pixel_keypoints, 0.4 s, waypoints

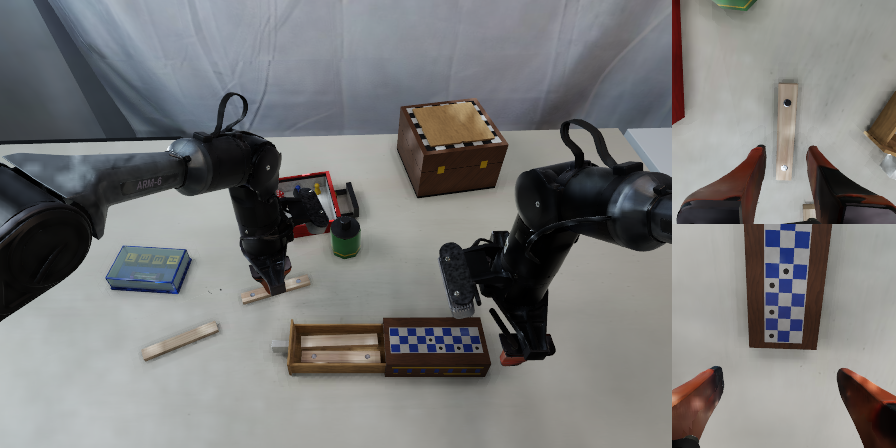R 207 122 566, 3 68 74, 0 -74 68, 91. L -98 77 678, 2 69 72, 33 68 -66, 33. Camera 592, -3 -68 -73

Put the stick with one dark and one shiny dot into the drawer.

R689556500675706497652587502 L427518536443614532434572534
